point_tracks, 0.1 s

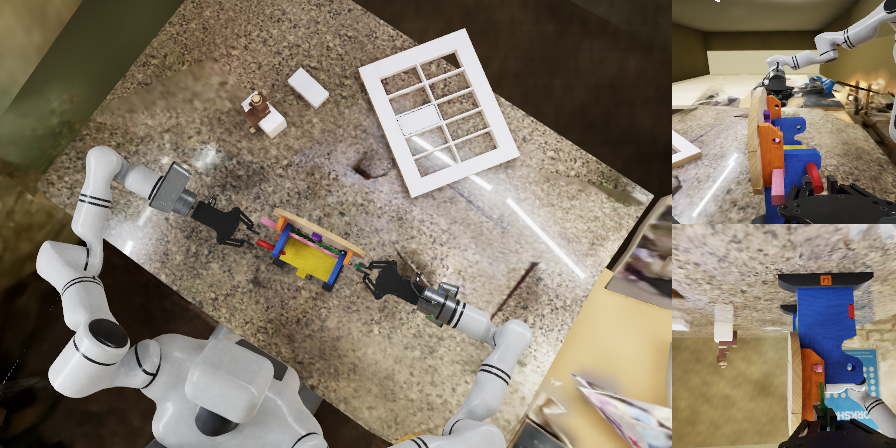R 53 93 983, -89 -42 18, -44 89 -10, 7. L -186 30 1027, 85 46 26, -45 89 -10, 23. Camera 1163, 1 -11 -99
0: (413.4, 293.6, 0.962)
1: (364.0, 262.3, 0.985)
2: (358.4, 274.0, 0.982)
10: (201.8, 211.9, 0.996)
11: (247.4, 246.1, 1.025)
12: (256.5, 228.9, 1.030)

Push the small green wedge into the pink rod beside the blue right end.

0: (410.3, 292.1, 0.966)
1: (360.5, 262.5, 0.988)
2: (356.3, 271.0, 0.986)
10: (201.8, 211.9, 0.997)
11: (247.4, 246.1, 1.025)
12: (256.5, 228.9, 1.030)
